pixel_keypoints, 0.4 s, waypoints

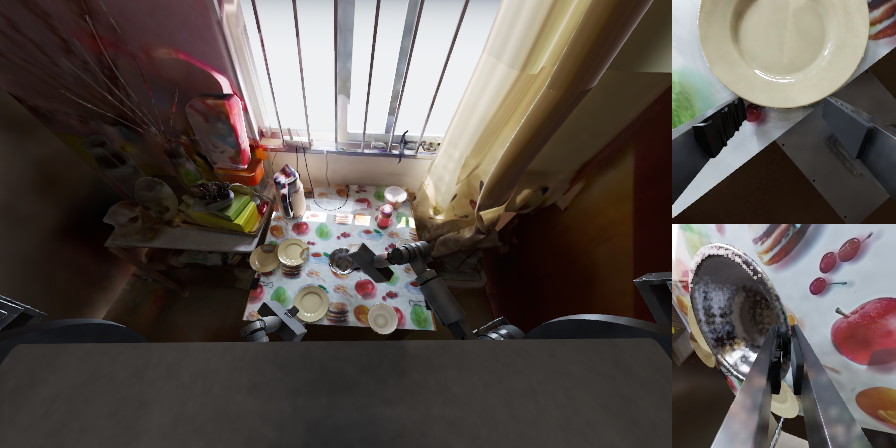R 78 185 965, -40 29 87, 71 69 10, 7. L -154 373 909, 27 27 92, 76 52 -38, 69. Base. Camera 976, 0 -59 -81

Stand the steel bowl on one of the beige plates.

R533559500517564501520567499 L451638511475646508457621512 B500500500
